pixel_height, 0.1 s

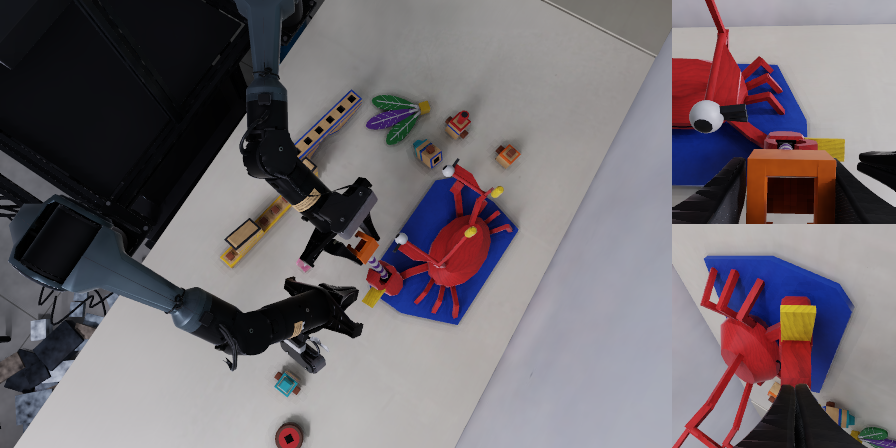R 24 835 54, 69 67 29, -70 50 50, 0. L 45 786 132, 63 63 -46, -58 -2 -82, 45. Camera 964, 0 98 21, 100 0 0

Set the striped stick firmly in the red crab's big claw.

R350296129 L362247179500501500455
